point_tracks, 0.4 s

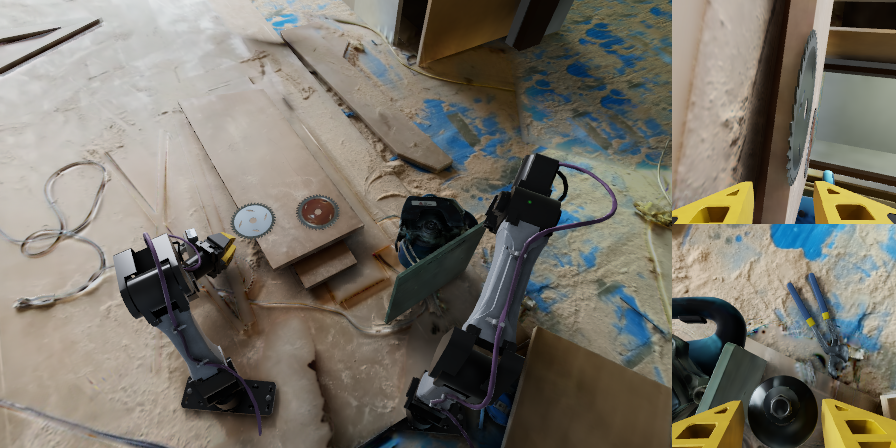R 358 4 831, 31 10 95, 83 46 -32, 35. L -276 51 1054, 58 -49 65, 12 -74 -67, 26. Camera 956, 1 -56 -83
0: (515.6, 219.2, 0.718)
1: (496.3, 219.8, 0.840)
2: (522.0, 232.2, 0.822)
10: (193.4, 269.0, 0.976)
11: (230.2, 237.2, 1.038)
12: (231.1, 249.4, 1.069)

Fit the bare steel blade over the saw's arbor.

0: (515.5, 219.4, 0.718)
1: (497.3, 220.4, 0.839)
2: (520.8, 231.8, 0.823)
10: (202.4, 259.3, 0.993)
11: (237.9, 228.1, 1.055)
12: (238.2, 240.2, 1.086)
